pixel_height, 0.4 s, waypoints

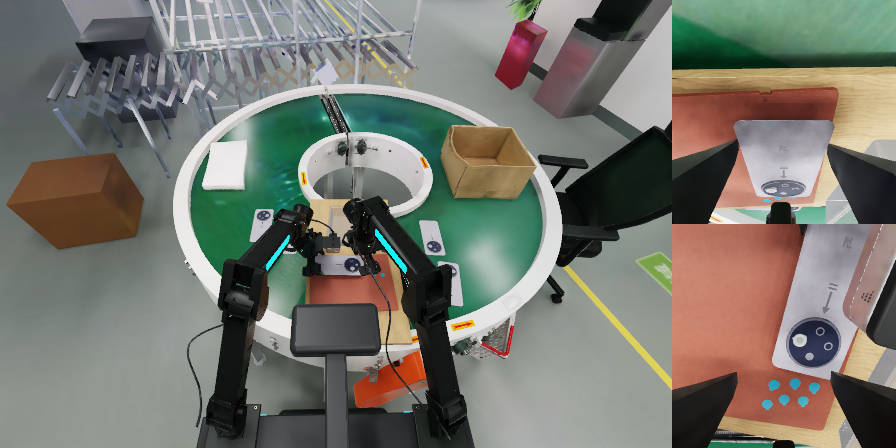R 95 793 512, 0 100 1, -27 -1 96, 77. L -26 834 537, 44 90 4, -2 -3 100, 73. Camera 922, 2 76 64, 100 -2 0

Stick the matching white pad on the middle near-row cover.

R382266150499499499506 L319257139496477498485
